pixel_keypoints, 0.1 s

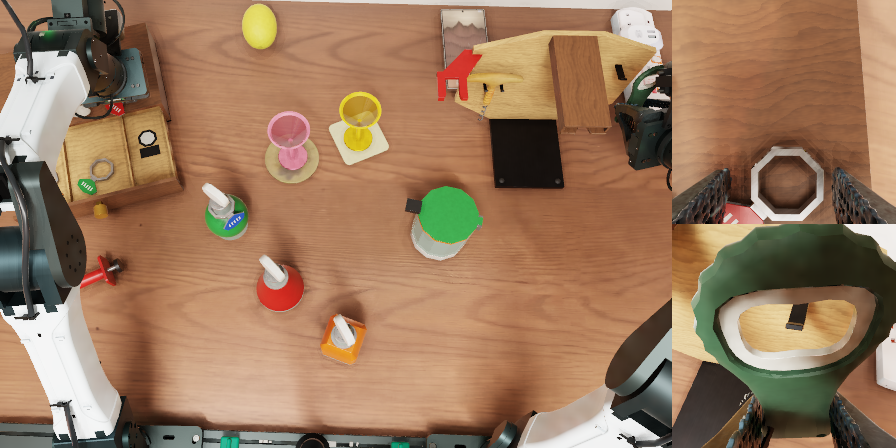R 407 -157 795, -21 -60 77, 97 -22 10, 33. L -332 -216 905, -8 -10 99, 98 -18 7, 53. Camera 869, 0 -32 -95

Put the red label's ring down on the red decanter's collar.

R835413540773352540786349537 L269282508318295507269308507
